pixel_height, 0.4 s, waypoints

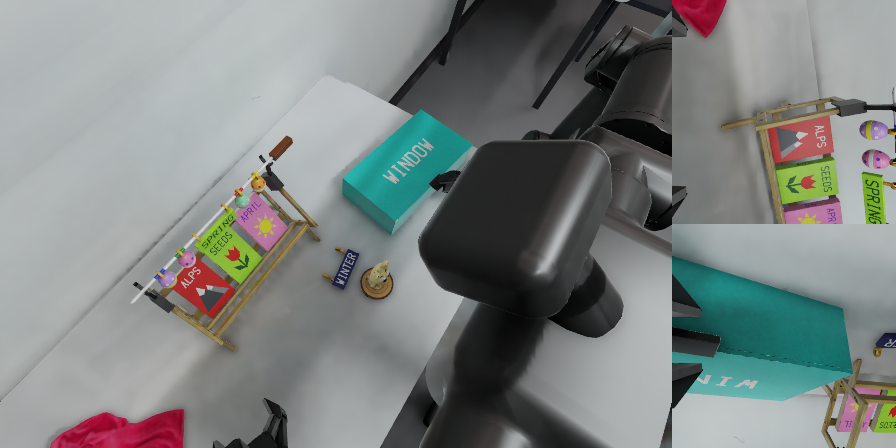R 312 887 558, -86 46 21, -44 -89 13, 35. L -176 779 -28, -52 57 64, 77 -1 64, 100. Camera 989, 0 90 44, 100 0 0

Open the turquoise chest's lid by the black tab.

R446158192481500480499 L242419209
